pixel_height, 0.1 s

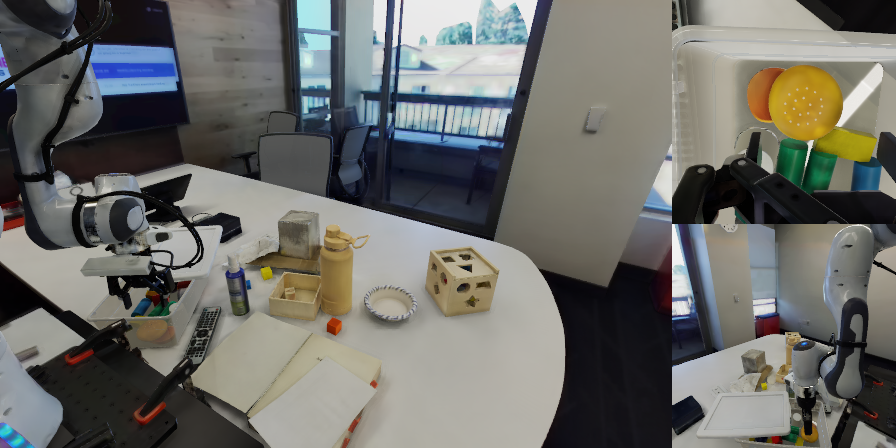R -489 555 662, 0 100 -10, -100 -1 -7, 85. Camera 643, 0 44 90, 100 1 0

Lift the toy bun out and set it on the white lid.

R148314067502499500499
